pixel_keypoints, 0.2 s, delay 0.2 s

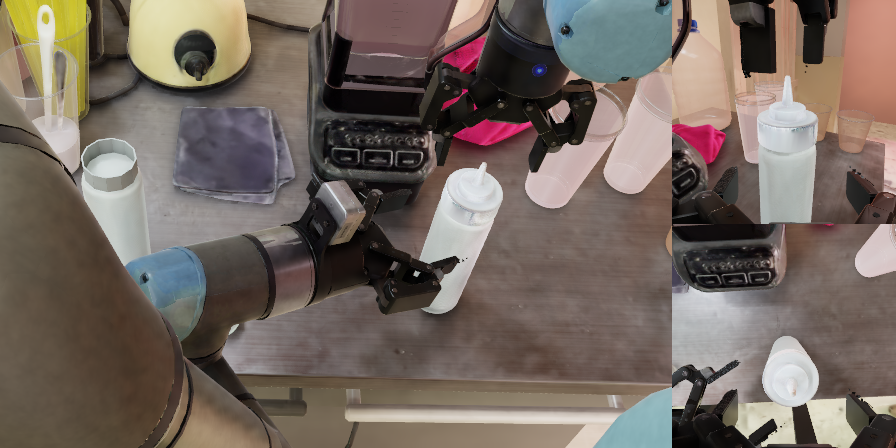R 146 -60 773, -12 62 78, 99 9 8, 87. L 96 7 822, 79 -18 58, 51 72 -47, 87. Camera 801, 12 -61 -79

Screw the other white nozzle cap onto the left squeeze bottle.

R687262497593397497706414497 L498543495622570494561452497
